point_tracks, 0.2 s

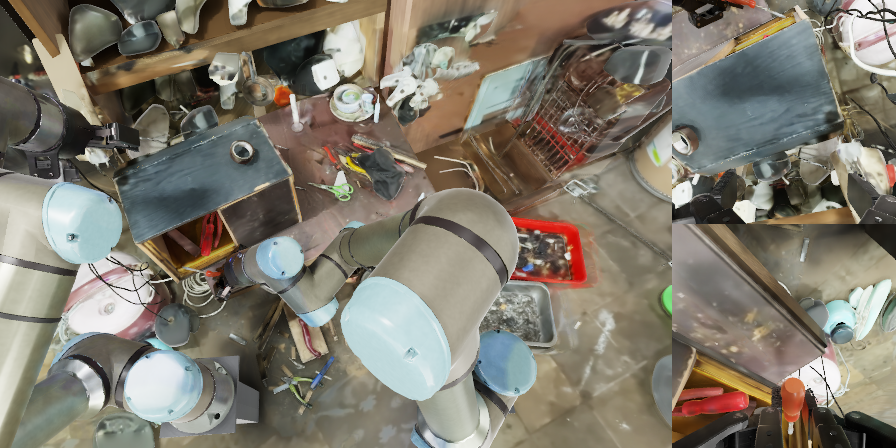R -277 123 943, -60 21 77, -29 84 -45, 19. L -395 -134 688, -2 -1 100, -100 7 -2, 88. Camera 954, -2 -48 -88
0: (240.8, 269.2, 0.850)
1: (223.4, 268.1, 0.951)
2: (216.6, 282.8, 0.934)
10: (63.6, 131.8, 0.568)
11: (78.9, 149.3, 0.687)
12: (140.9, 144.9, 0.689)

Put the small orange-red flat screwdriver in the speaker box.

0: (233.4, 269.0, 0.852)
1: (216.7, 269.3, 0.952)
2: (212.5, 276.7, 0.943)
10: (63.5, 131.8, 0.568)
11: (78.9, 149.3, 0.687)
12: (140.9, 144.8, 0.689)
